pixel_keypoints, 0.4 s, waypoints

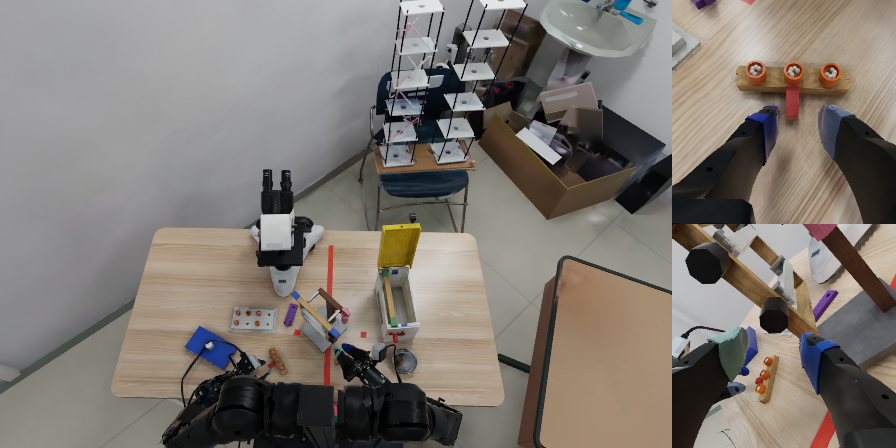R 12 365 1196, -72 -58 37, 49 -6 87, 35. L -214 439 1245, 66 -10 75, 59 69 -43, 26. Camera 1325, 1 -52 -85

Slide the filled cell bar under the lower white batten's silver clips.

R530721506495683503505673509 L398736500436724499426702502
